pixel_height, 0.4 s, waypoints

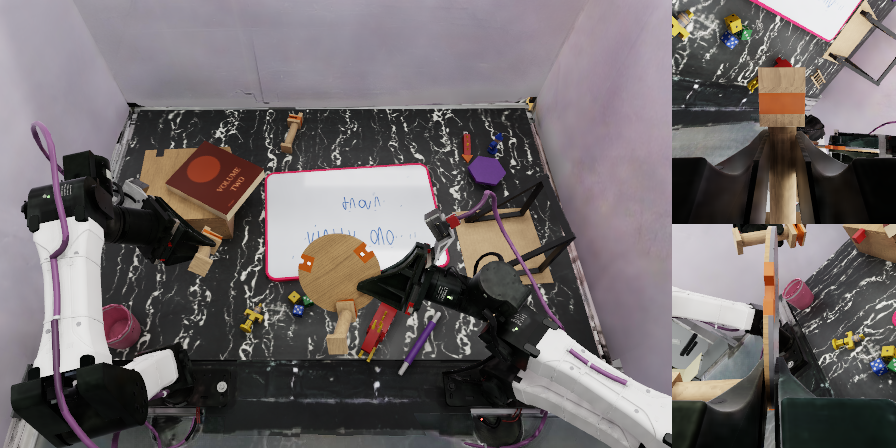R 53 670 286, -94 -8 32, 19 68 70, 5. L -220 673 355, 56 77 32, 52 -62 59, 19. Camera 930, 1 86 51, 100 -1 0

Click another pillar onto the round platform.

R366283260500500500495 L262255283486507450481
